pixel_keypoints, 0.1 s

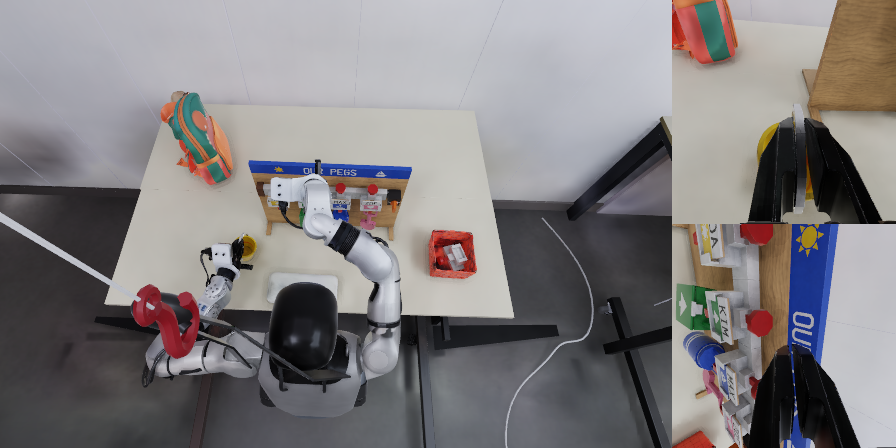R -64 -104 885, -16 -29 94, 1 -96 -30, 0. L -277 53 1059, 15 -73 67, 99 8 -14, 6. Camera 1069, 1 -46 -89

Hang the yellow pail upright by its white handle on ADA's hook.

R478451500473442500473430500 L397579495409526497402526494
